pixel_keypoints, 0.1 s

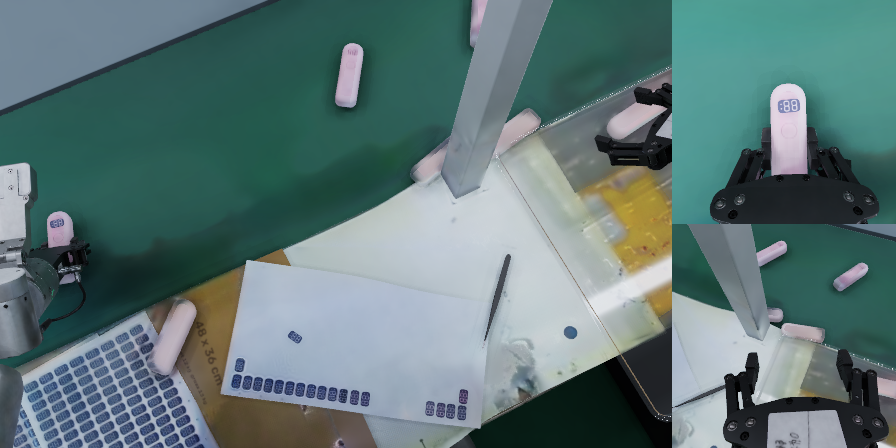R 321 -113 913, -62 -30 73, 65 -71 26, 70. L -360 32 1086, -10 -24 96, 98 -16 6, 29. Camera 1049, 0 -35 -94

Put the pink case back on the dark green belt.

L208583512245538510214546511
